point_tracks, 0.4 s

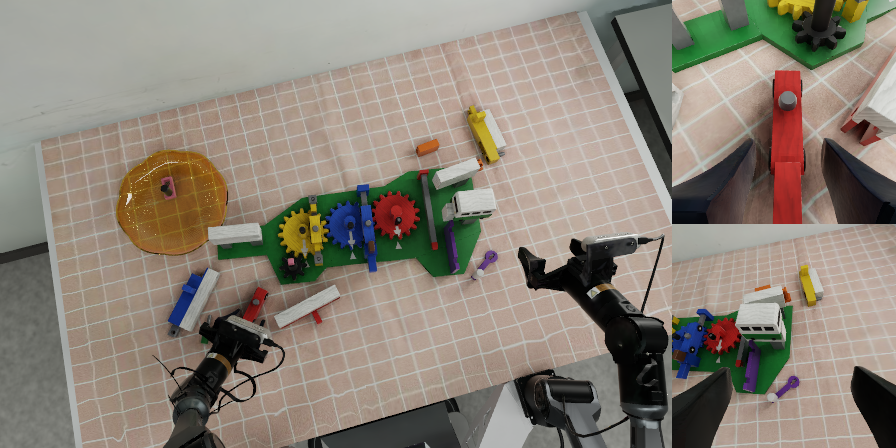R 374 47 941, -22 -49 84, 97 -14 17, 92. L -186 207 1142, 30 -44 85, 91 39 -12, 51. Camera 1180, 0 -26 -97
0: (592.3, 291.7, 0.840)
1: (520.3, 255.5, 0.932)
2: (578.4, 246.0, 0.951)
10: (221.7, 358.3, 1.040)
11: (263.6, 328.3, 1.138)
12: (233.8, 314.6, 1.146)

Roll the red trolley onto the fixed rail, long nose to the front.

0: (592.3, 291.7, 0.840)
1: (520.6, 255.5, 0.932)
2: (578.0, 246.0, 0.951)
10: (221.3, 357.3, 1.040)
11: (252.6, 322.3, 1.140)
12: (244.2, 318.3, 1.142)
